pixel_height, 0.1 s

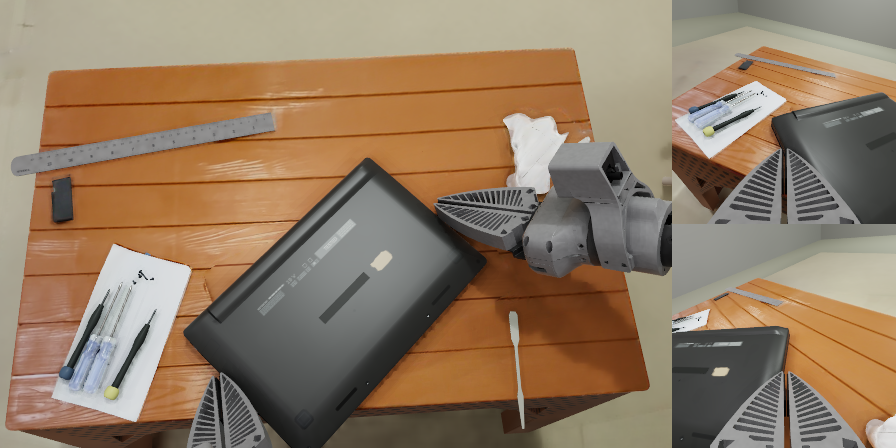R 149 649 273, -71 60 37, 57 19 80, 2. L -102 652 65, -22 63 75, 91 -14 38, 3. Camera 675, 3 93 36, 100 -3 0

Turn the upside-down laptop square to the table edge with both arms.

R452223017498504500501 L225379028501507498501
